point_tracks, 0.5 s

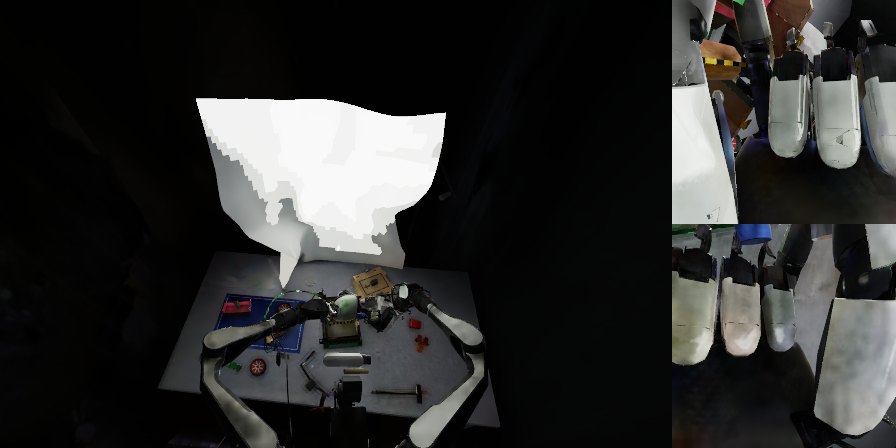R 108 329 1205, -55 -28 79, -1 -94 -34, 18, tips 44 94 68, 46 49 74, 26 76 6, 41 75 -7, 54 72 -21. L 18 318 1190, -1 58 82, 100 -6 6, 18, tips 45 -93 67, 44 -48 68, 25 -71 7, 30 -78 -18, 50 -69 -22. Camera 1209, 1 -64 -77
0: (383.1, 322.3, 1.111)
1: (362.9, 310.1, 1.212)
2: (363.2, 302.1, 1.199)
3: (0.044, 0.094, 0.068)
4: (0.046, 0.049, 0.074)
5: (0.026, 0.076, 0.006)
6: (0.041, 0.075, -0.007)
7: (0.054, 0.072, -0.021)
10: (341.4, 292.5, 1.092)
11: (345.4, 304.0, 1.191)
12: (335.8, 304.7, 1.189)
13: (0.045, -0.093, 0.067)
14: (0.044, -0.048, 0.068)
15: (0.025, -0.071, 0.007)
16: (0.030, -0.078, -0.018)
17: (0.050, -0.069, -0.022)

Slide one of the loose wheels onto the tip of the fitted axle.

0: (383.2, 322.2, 1.111)
1: (363.0, 308.2, 1.209)
2: (363.2, 304.0, 1.202)
10: (329.9, 287.8, 1.044)
11: (346.5, 299.9, 1.134)
12: (325.5, 303.7, 1.140)
13: (0.044, -0.104, 0.069)
14: (0.044, -0.038, 0.072)
